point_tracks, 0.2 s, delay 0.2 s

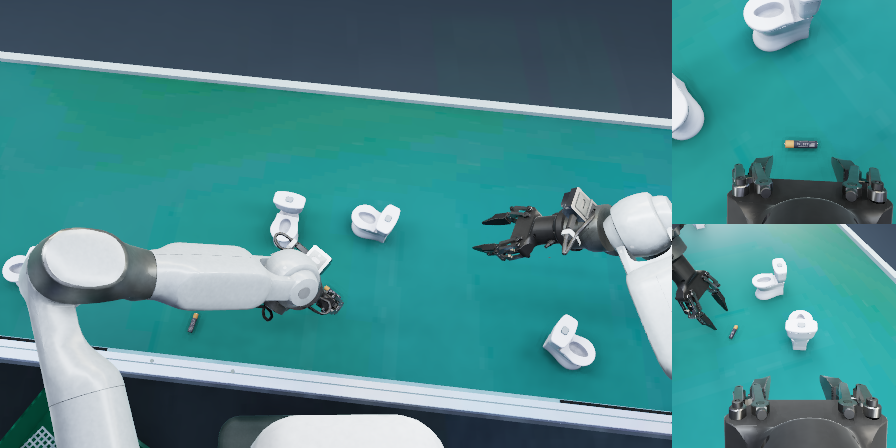R 281 22 1125, -60 8 79, 41 -82 39, 58. L -23 149 1257, 20 17 97, 77 59 -26, 67. Camera 1262, 2 -42 -91
0: (537.0, 231.0, 1.029)
1: (475.9, 252.5, 1.109)
2: (488.6, 218.7, 1.140)
10: (311.9, 290.2, 1.141)
11: (340.6, 306.2, 1.246)
12: (309.8, 281.0, 1.268)

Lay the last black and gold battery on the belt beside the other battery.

10: (317.6, 289.3, 1.175)
11: (344.7, 304.7, 1.280)
12: (315.1, 280.6, 1.302)
